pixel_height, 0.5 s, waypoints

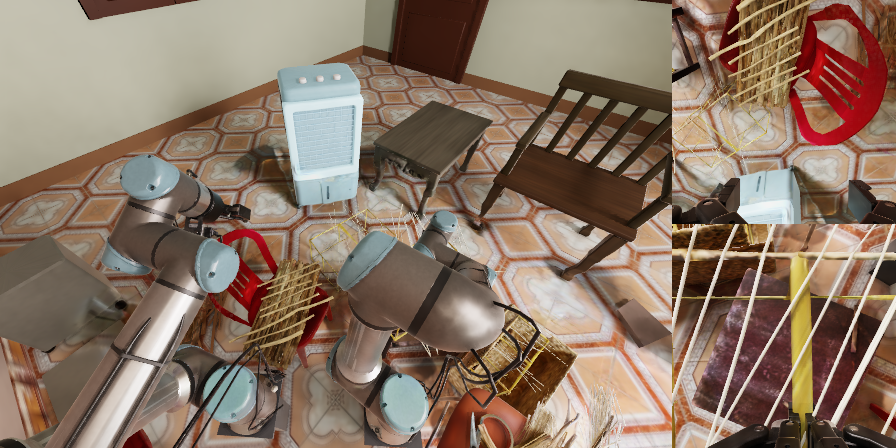R 321 908 521, -1 100 0, -88 -1 -47, 7. L -295 546 488, 5 87 48, -100 2 6, 88. Camera 1424, 0 76 65, 100 1 0

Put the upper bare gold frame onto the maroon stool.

R420275503500500500493
